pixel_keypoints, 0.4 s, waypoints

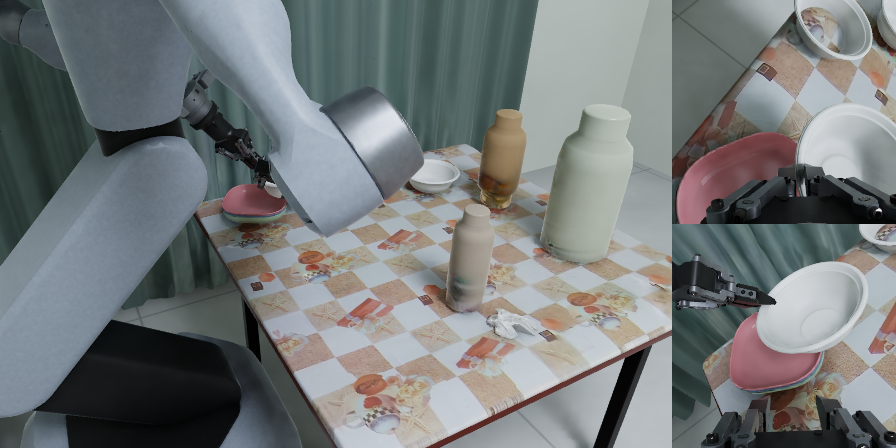R -124 -62 1080, -26 24 94, 92 35 16, 39. L -160 -119 1235, 60 57 56, 75 -16 -64, 8. Camera 620, 0 -86 -51

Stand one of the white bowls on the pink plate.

R447422500422443500452461501 L360379520402429521396432516
